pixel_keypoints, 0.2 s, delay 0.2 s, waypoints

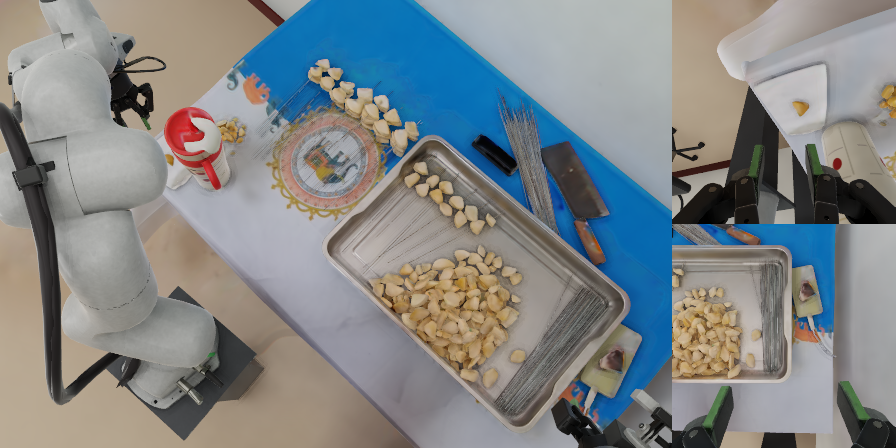R 404 312 935, 30 -10 95, 76 63 -18, 90. L -445 -216 1346, 14 57 81, 90 -41 13, 41. Camera 1363, 0 -26 -97

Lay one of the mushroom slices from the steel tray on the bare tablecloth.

L260285430299331444270347445
